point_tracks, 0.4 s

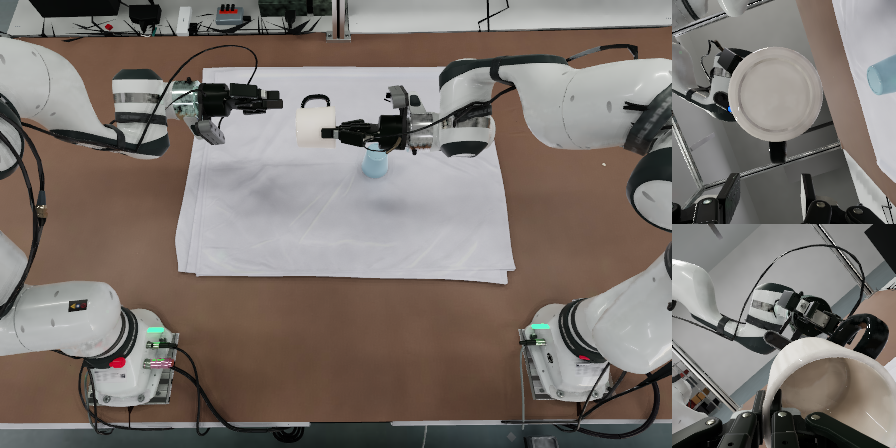R -20 -202 886, -100 -1 3, 3 -48 88, 8. L -137 -288 927, 100 -1 -1, 1 4 100, 50. Camera 1029, -1 -37 -93
0: (381.4, 132.6, 0.882)
1: (326.7, 134.4, 0.874)
2: (327.3, 130.9, 0.898)
10: (225.2, 100.2, 0.928)
11: (279.2, 104.8, 0.962)
12: (274.6, 94.3, 0.892)

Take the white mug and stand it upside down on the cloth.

0: (381.3, 132.7, 0.882)
1: (326.7, 134.0, 0.877)
2: (327.2, 131.4, 0.895)
10: (245.2, 100.3, 0.930)
11: (298.4, 105.2, 0.964)
12: (295.3, 94.1, 0.894)
